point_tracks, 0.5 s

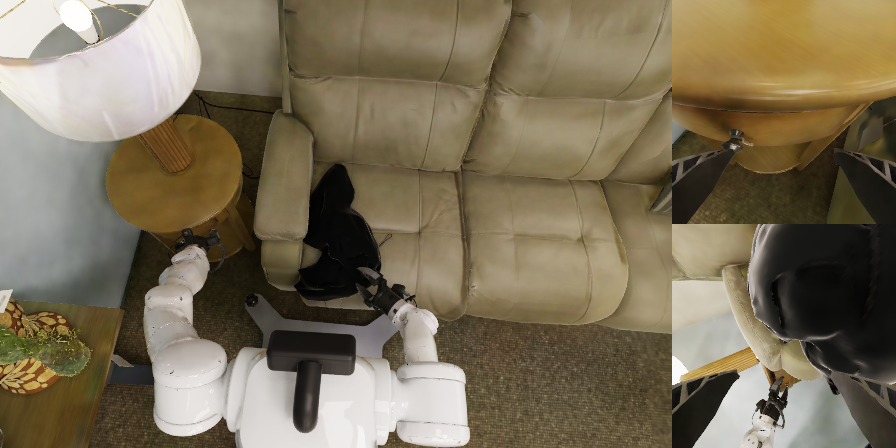R 75 185 1346, -68 -53 50, -6 73 68, 86. L -485 45 1451, -19 -36 92, 94 -33 6, 86. Camera 1310, 2 -37 -93
0: (385.4, 302.2, 1.286)
1: (360.2, 269.3, 1.310)
2: (357.0, 289.5, 1.383)
10: (196.3, 250.6, 1.341)
11: (214.9, 231.7, 1.454)
12: (186.5, 241.4, 1.447)

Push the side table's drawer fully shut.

10: (195.7, 248.2, 1.338)
11: (214.1, 228.9, 1.450)
12: (185.6, 238.8, 1.444)
